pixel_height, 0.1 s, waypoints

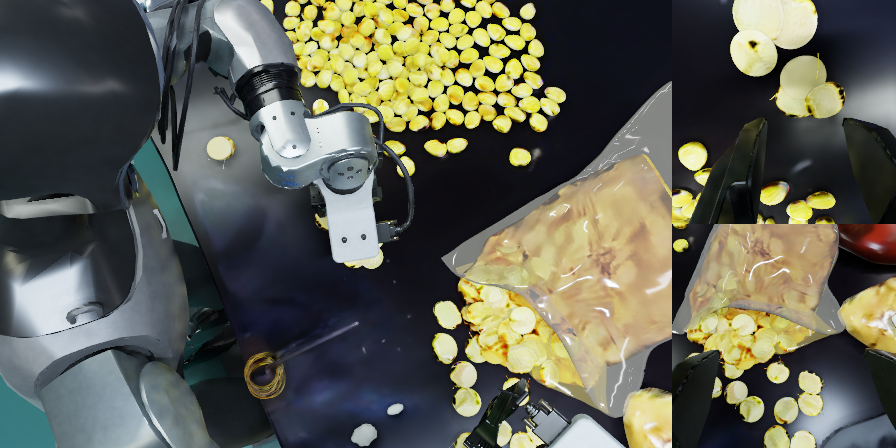R 195 522 -9, 56 59 58, 72 0 -70, 82. L 8 648 241, -1 100 0, -99 -1 -15, 42. Camera 704, 0 95 32, 100 0 0

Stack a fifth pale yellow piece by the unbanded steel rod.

R559425182 L340209053500553495499
